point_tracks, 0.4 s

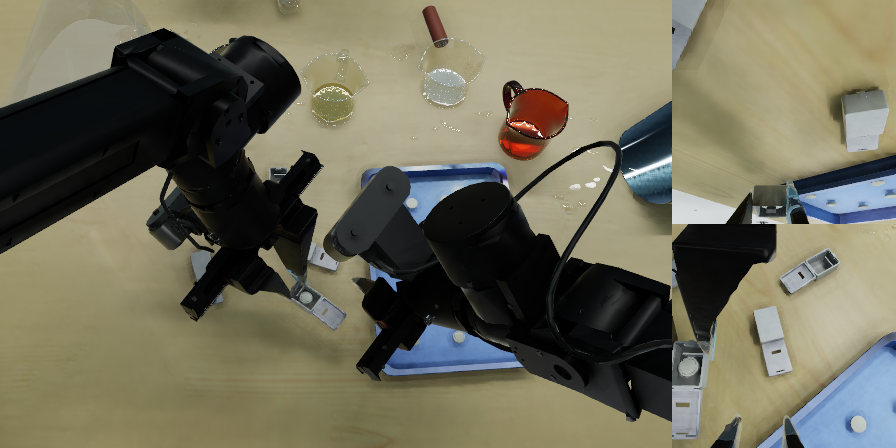R 30 44 690, -57 -8 82, 59 -73 34, 20. L -39 53 698, 35 62 71, 57 -74 36, 17. Camera 711, 4 -40 -92
0: (468.1, 296.2, 0.592)
1: (357.0, 292.1, 0.683)
2: (383.5, 257.6, 0.697)
10: (231.4, 197.1, 0.613)
11: (304.1, 268.3, 0.704)
12: (279.0, 300.8, 0.691)

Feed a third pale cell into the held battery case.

0: (499.2, 282.7, 0.612)
1: (385.2, 282.8, 0.701)
2: (409.3, 248.5, 0.715)
10: (231.5, 197.0, 0.613)
11: (299.2, 274.7, 0.702)
12: (284.0, 294.3, 0.694)
